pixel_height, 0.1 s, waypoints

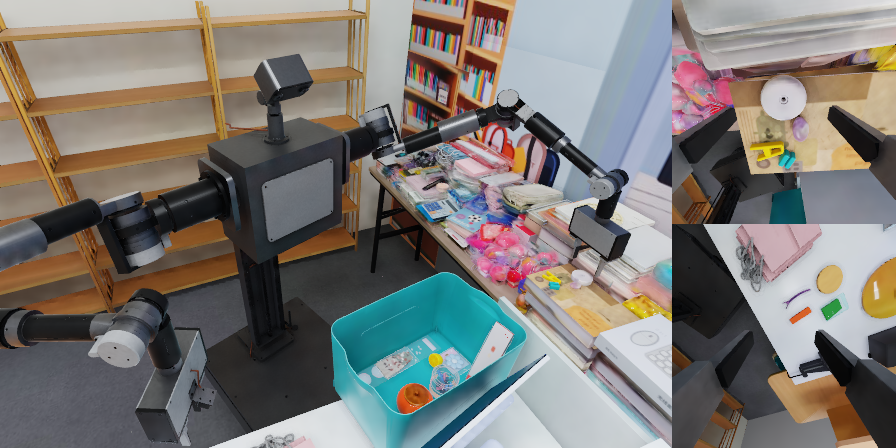R -257 696 393, 0 100 0, -4 0 -100, 54. L 752 785 936, 9 100 3, 28 0 -96, 82. Base. Camera 997, 0 56 83, 100 0 0

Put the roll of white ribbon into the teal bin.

R192423301501500500499 L586265209500500500501 B500500500
